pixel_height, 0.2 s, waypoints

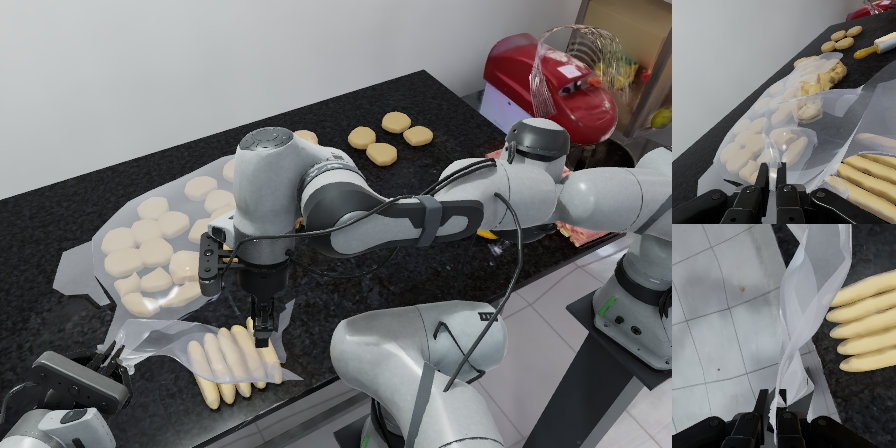R -120 779 504, -9 97 -23, -15 22 96, 10. L -353 784 480, 11 37 92, 87 42 -27, 9. Camera 1057, 0 72 70, 100 0 0

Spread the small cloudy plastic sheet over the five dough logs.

R260335275500502499490 L114352272500500500491
